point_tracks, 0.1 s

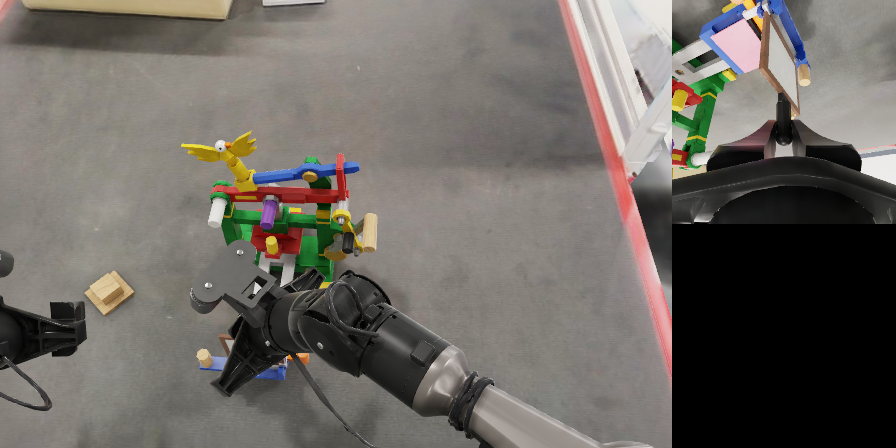R -106 118 641, -49 23 84, -51 71 -49, 13. L -333 99 610, -2 -13 99, -100 2 -2, 86. Camera 795, 0 -56 -83
0: (287.0, 317.3, 0.540)
1: (253.0, 314.7, 0.650)
2: (235.9, 337.5, 0.633)
10: (-34.9, 353.3, 0.491)
11: (-13.5, 314.8, 0.609)
12: (83.1, 312.9, 0.611)

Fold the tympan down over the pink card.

0: (291.8, 305.1, 0.550)
1: (255.2, 308.1, 0.658)
2: (238.6, 327.8, 0.641)
10: (-34.9, 353.4, 0.491)
11: (-13.6, 314.8, 0.609)
12: (83.2, 313.0, 0.611)
